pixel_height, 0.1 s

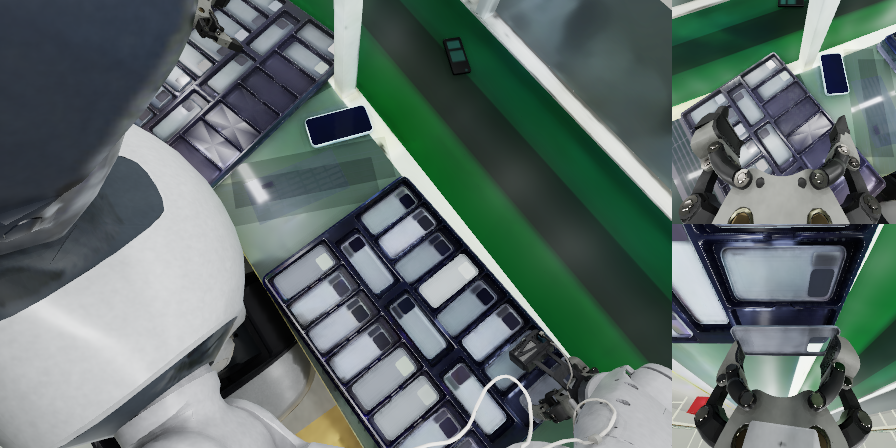R 404 806 -75, 0 100 0, 79 -1 61, 111. L -207 690 660, 79 59 17, 21 0 -98, 121. Camera 889, 0 96 30, 100 0 0

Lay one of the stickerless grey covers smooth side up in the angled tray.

R552389088502500501509 L240025199499501500460
